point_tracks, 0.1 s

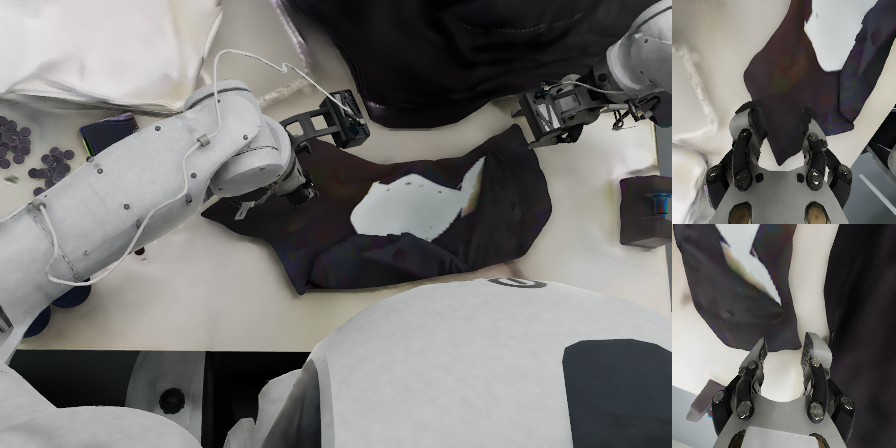R 307 -151 937, -55 34 76, -34 -92 17, 49. L -50 -69 824, 23 7 97, 41 90 -16, 49. Camera 858, 26 -17 -95
0: (591.1, 92.3, 0.845)
1: (534.2, 149.9, 0.931)
2: (517.1, 111.5, 0.943)
10: (272.4, 161.1, 0.708)
11: (310.5, 197.2, 0.819)
12: (291.4, 154.4, 0.830)

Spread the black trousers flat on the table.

0: (591.1, 92.4, 0.845)
1: (534.3, 150.1, 0.931)
2: (517.1, 111.4, 0.943)
10: (255.7, 167.7, 0.697)
11: (295.2, 201.4, 0.810)
12: (273.1, 158.0, 0.819)
